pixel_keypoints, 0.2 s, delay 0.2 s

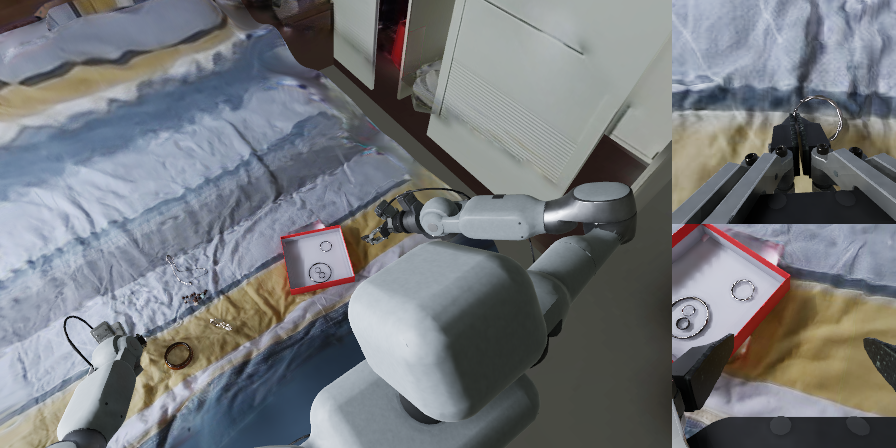R 111 14 1320, -47 12 87, 64 -63 43, 100. L -580 355 1212, -31 22 93, 75 -55 38, 2. Camera 1228, 0 -57 -82

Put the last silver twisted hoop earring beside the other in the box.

R558500500523527499548488502 L297671479304666480300670483
